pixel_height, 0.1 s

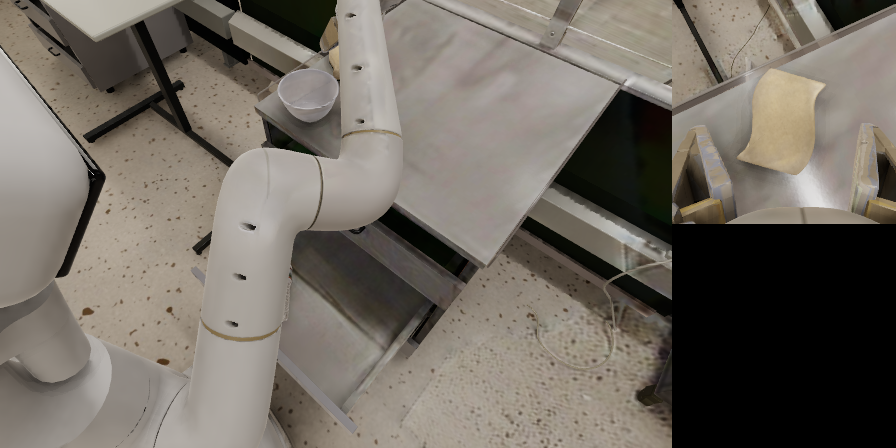R 28 489 788, -12 81 58, 93 -10 34, 110. Camera 577, 0 85 52, 100 0 0

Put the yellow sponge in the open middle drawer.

R351042077498502501501
